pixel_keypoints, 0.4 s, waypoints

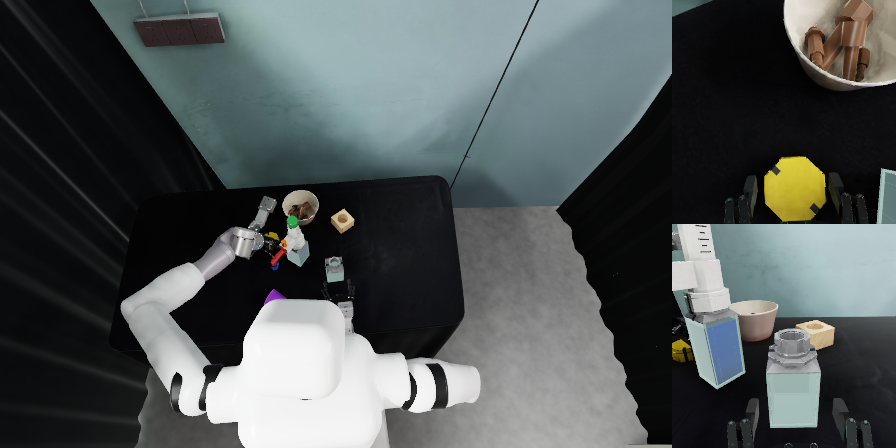R 5 201 1306, -14 -81 57, 99 -12 7, 71. L -237 55 1418, 16 1 99, 94 30 -16, 71. Camera 1296, 1 -49 -87

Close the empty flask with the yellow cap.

R507641500487593500516587500 L424525503439527506431522499
